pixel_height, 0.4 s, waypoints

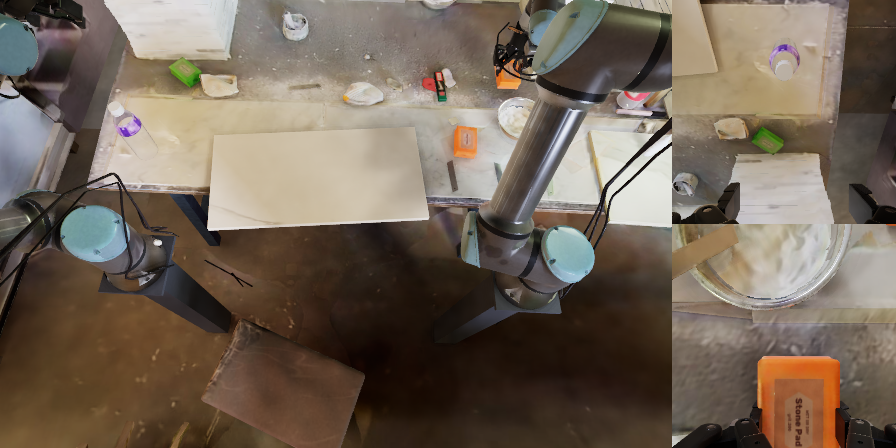R 538 954 937, 0 100 0, -100 0 5, 57. L -555 591 709, 2 88 48, -100 0 4, 88. Camera 1015, 1 91 41, 100 -1 0

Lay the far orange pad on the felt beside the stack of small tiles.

R504081025500500500460
